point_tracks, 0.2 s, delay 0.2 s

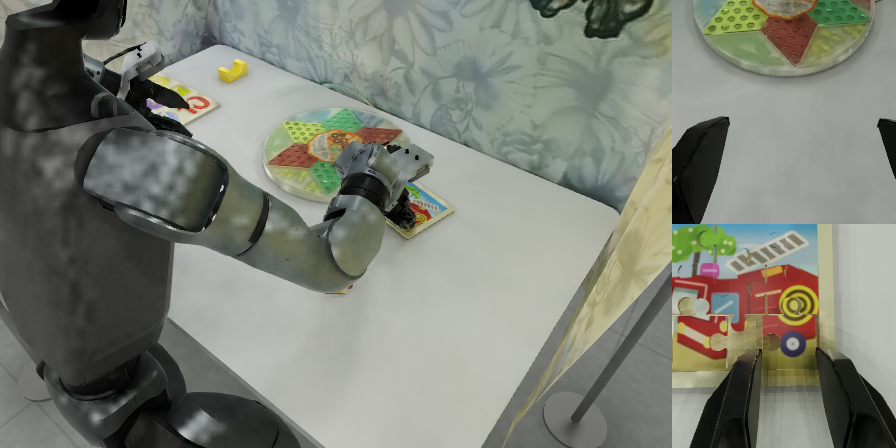R 104 -8 813, 44 38 81, 60 55 -58, 28. L -242 -167 822, 79 29 55, 25 67 -70, 81. Camera 579, 0 -72 -70
0: (373.3, 185.5, 0.716)
1: (392.2, 210.9, 0.827)
2: (412.6, 227.5, 0.800)
10: (106.2, 86.6, 0.756)
11: (185.1, 136.5, 0.786)
12: (182.7, 103.2, 0.857)

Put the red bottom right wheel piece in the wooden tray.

0: (371.7, 184.7, 0.717)
1: (391.7, 210.3, 0.827)
2: (410.2, 225.1, 0.803)
10: (106.1, 86.7, 0.756)
11: (185.1, 136.7, 0.786)
12: (182.6, 103.3, 0.858)
